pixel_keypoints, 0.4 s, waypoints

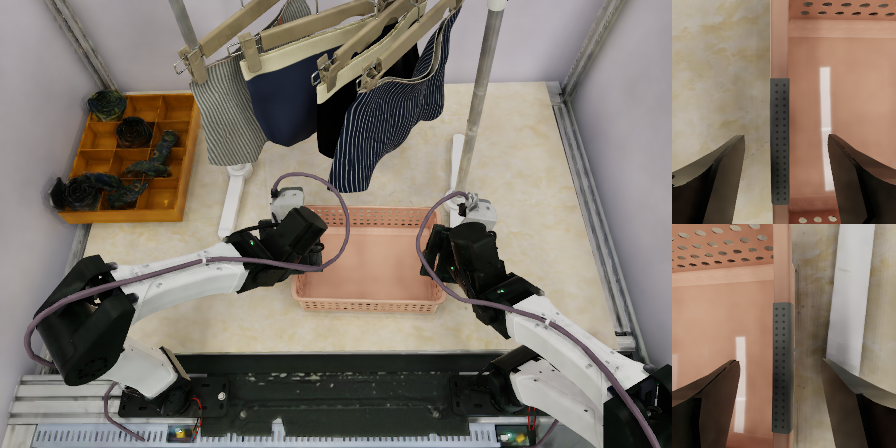R 205 62 964, -12 -38 92, 98 13 18, 60. L -74 60 979, 12 -22 97, 99 -3 -13, 61. Camera 955, -4 -48 -87

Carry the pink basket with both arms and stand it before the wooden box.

R625592500585544501621550500 L450573501481544501445546500
